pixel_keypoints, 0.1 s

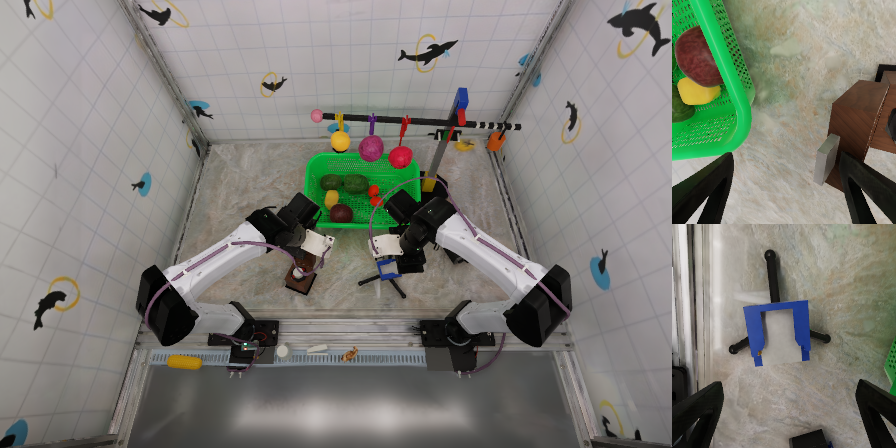R 171 92 856, -13 45 88, -12 -89 44, 82. L -87 38 900, 18 10 98, -33 94 -3, 65. Camera 945, -4 -50 -87

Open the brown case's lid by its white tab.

R568524504565581499555526506 L459511502468535501477497501
